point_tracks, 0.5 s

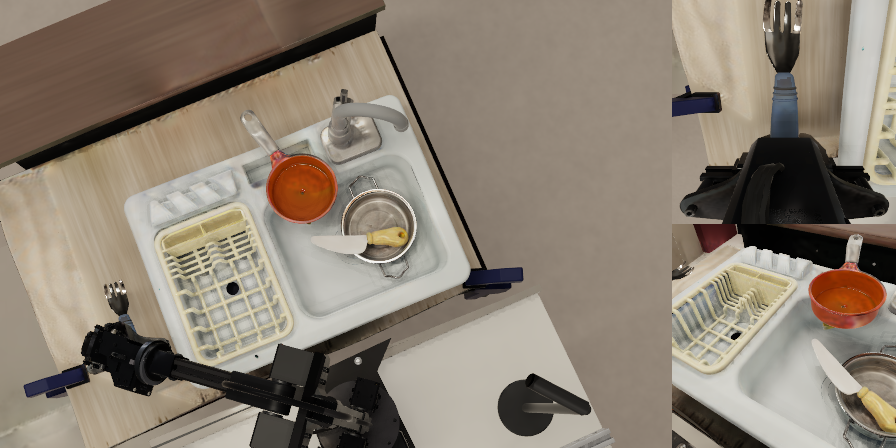R -254 172 1343, 2 19 98, 94 -33 5, 23. Camera 1444, 0 -17 -99
0: (115.2, 352.8, 1.225)
1: (120.0, 365.0, 1.342)
2: (152.0, 353.7, 1.344)

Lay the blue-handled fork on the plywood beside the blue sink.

0: (115.3, 355.1, 1.275)
1: (127.7, 362.8, 1.393)
2: (142.2, 357.8, 1.394)
